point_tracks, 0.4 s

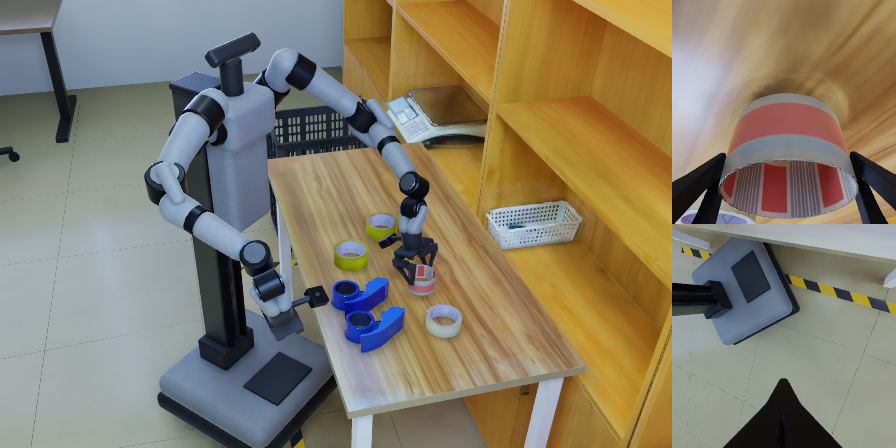R -116 238 1591, 6 47 88, 44 78 -45, 0. L 228 138 1905, 22 89 40, 65 -43 62, 78. Camera 1239, 0 -83 -56
0: (278.6, 308.9, 1.486)
1: (283.8, 324.2, 1.596)
2: (287.3, 331.6, 1.587)
10: (411.6, 235.6, 1.857)
11: (429.4, 266.0, 1.935)
12: (408.7, 283.1, 1.875)

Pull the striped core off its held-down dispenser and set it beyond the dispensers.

0: (278.6, 308.9, 1.486)
1: (283.7, 324.2, 1.596)
2: (287.2, 331.7, 1.587)
10: (411.6, 240.1, 1.864)
11: (430.5, 269.0, 1.946)
12: (407.9, 288.5, 1.877)
